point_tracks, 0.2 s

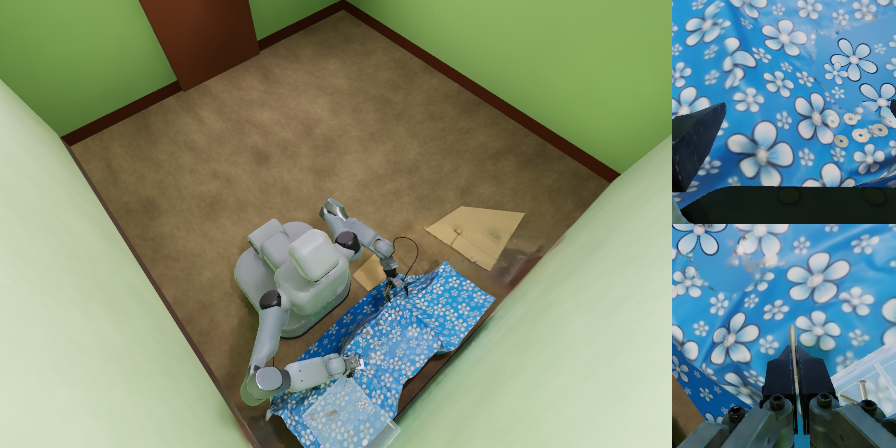R 91 695 1615, 34 38 86, 20 86 -46, 3. L 337 406 1772, 31 94 16, -91 34 -23, 101. Camera 1860, 0 -48 -88
0: (347.0, 366.7, 1.512)
1: (354.2, 364.4, 1.621)
2: (355.2, 369.6, 1.610)
10: (392.9, 279.7, 1.752)
11: (389.3, 304.7, 1.758)
12: (409.0, 295.7, 1.786)

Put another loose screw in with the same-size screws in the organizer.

0: (342.4, 373.4, 1.495)
1: (349.9, 371.3, 1.602)
2: (350.8, 375.8, 1.593)
